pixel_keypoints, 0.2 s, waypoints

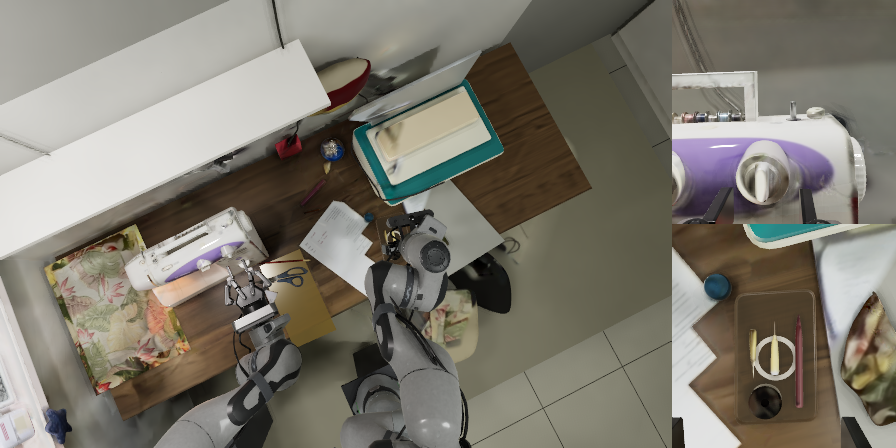R 203 54 1299, -3 -6 100, 98 -20 2, 88. L -279 121 1233, -43 -90 11, 90 -42 10, 41. Camera 1489, 0 -11 -99

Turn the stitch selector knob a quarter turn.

R576533500549532500586522500 L420644492419573492386597491
